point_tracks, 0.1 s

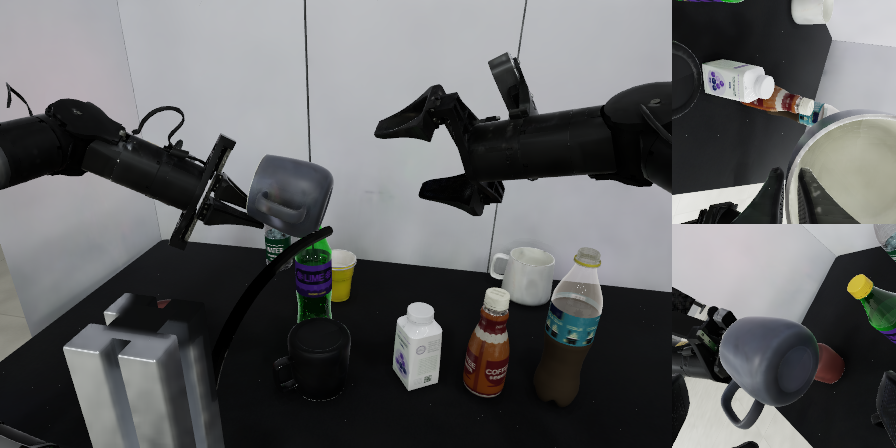R 83 -70 494, -77 1 64, 54 55 64, 99. L -100 -11 562, 84 38 39, 47 -87 -14, 7. Camera 512, 0 -91 -41
0: (525.0, 147.2, 0.417)
1: (386.0, 122.4, 0.456)
2: (433.5, 192.0, 0.532)
10: (160.7, 174.4, 0.516)
11: (260.6, 205.9, 0.560)
12: (251.0, 224.9, 0.564)

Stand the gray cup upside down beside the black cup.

0: (547.4, 153.5, 0.399)
1: (405.6, 105.4, 0.427)
2: (435.4, 193.1, 0.506)
10: (181.4, 173.2, 0.496)
11: (289.5, 187.8, 0.526)
12: (286.1, 204.5, 0.526)
